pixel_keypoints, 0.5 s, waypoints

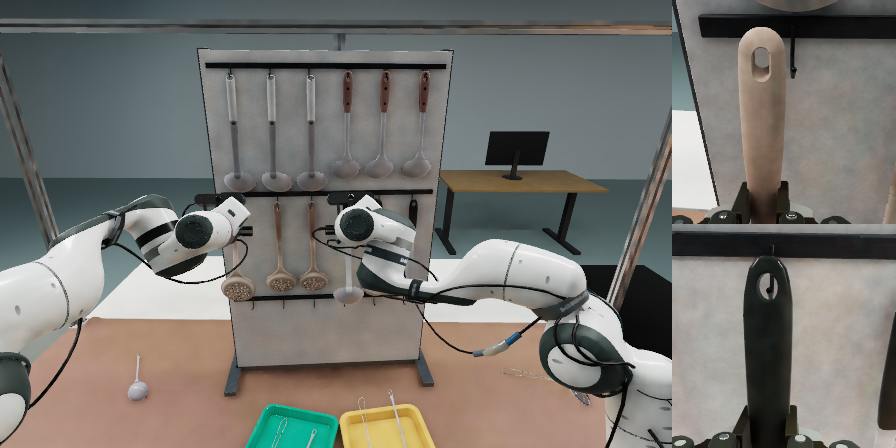R 35 18 1117, -2 4 100, 100 -3 2, 24. L -295 23 1088, -4 2 100, 100 -2 4, 20. Camera 1057, 0 -92 -38

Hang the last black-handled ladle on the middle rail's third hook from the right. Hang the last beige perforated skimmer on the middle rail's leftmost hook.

R514507508507509507514510507 L389512499402512498396512499
